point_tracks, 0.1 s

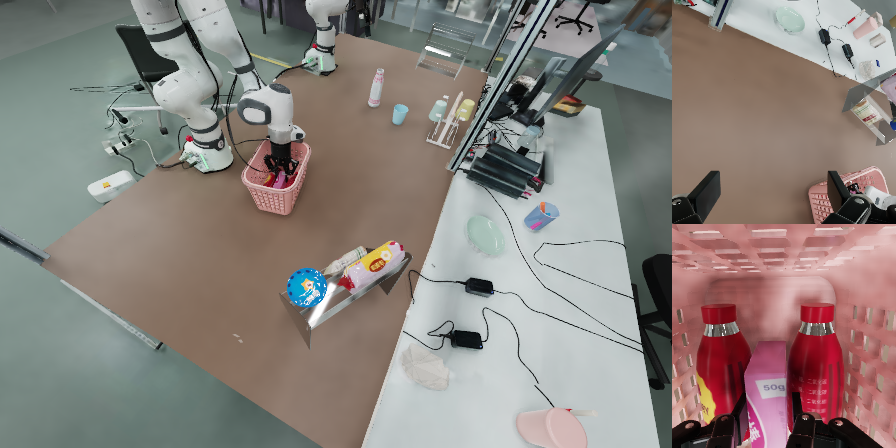R -223 -188 1100, -11 70 71, 97 22 -6, 38. L 118 -758 1056, 14 96 24, -31 27 -91, 88. Camera 884, 8 -57 -82
0: (281.0, 152.5, 1.015)
1: (275.1, 176.9, 1.101)
2: (288.8, 179.8, 1.098)
10: (362.2, -3.0, 1.028)
11: (362.8, 26.8, 1.007)
12: (368.5, 37.3, 1.105)

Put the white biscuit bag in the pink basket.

0: (279.8, 143.5, 0.982)
1: (273.9, 169.4, 1.068)
2: (287.9, 172.4, 1.065)
10: (362.2, -2.9, 1.028)
11: (362.8, 26.9, 1.007)
12: (368.5, 37.3, 1.105)
